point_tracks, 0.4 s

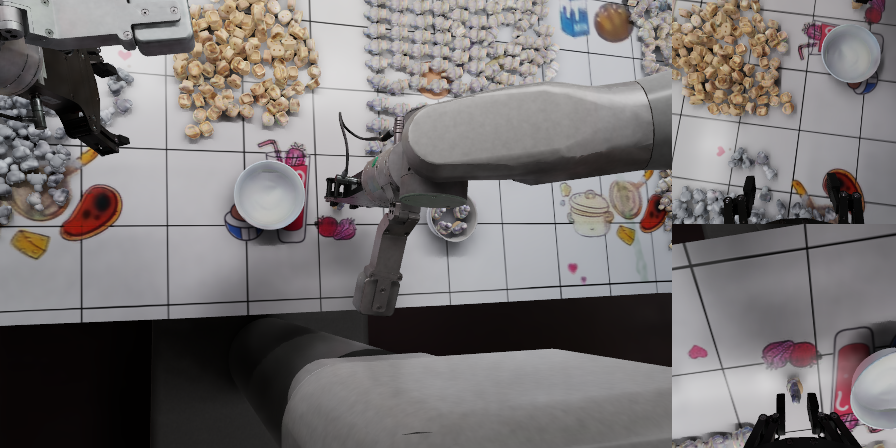R 13 -32 708, -30 11 95, -95 -13 -29, 21. L -237 -124 543, 13 3 99, 20 98 -5, 69. Camera 707, 30 -11 -95
0: (379.2, 183.6, 0.595)
1: (359.9, 202.2, 0.714)
2: (331.4, 198.0, 0.702)
10: (25.7, 67.0, 0.424)
11: (116.1, 146.1, 0.541)
12: (100.9, 63.4, 0.545)

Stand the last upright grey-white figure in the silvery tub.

0: (376.4, 185.6, 0.602)
1: (358.3, 203.5, 0.722)
2: (329.6, 199.4, 0.710)
10: (25.7, 67.2, 0.424)
11: (116.1, 146.4, 0.541)
12: (100.6, 63.1, 0.545)
